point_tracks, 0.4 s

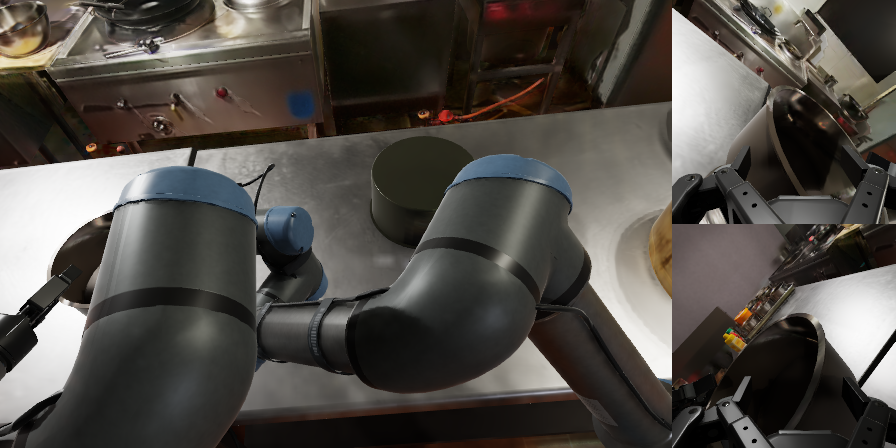R -336 27 796, -89 6 45, 44 -14 89, 88. L -471 99 750, 19 -55 81, 68 -52 -51, 88. Camera 827, -10 -62 -78
0: (204.2, 235.8, 0.742)
1: (130.8, 243.8, 0.748)
2: (177.9, 233.8, 0.844)
10: (13.2, 332.1, 0.653)
11: (79.4, 266.0, 0.723)
12: (57.7, 293.9, 0.778)

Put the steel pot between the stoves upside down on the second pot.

0: (203.4, 234.2, 0.736)
1: (129.0, 242.5, 0.741)
2: (176.2, 232.4, 0.837)
10: (15.3, 329.2, 0.654)
11: (82.0, 263.8, 0.723)
12: (60.8, 291.3, 0.780)
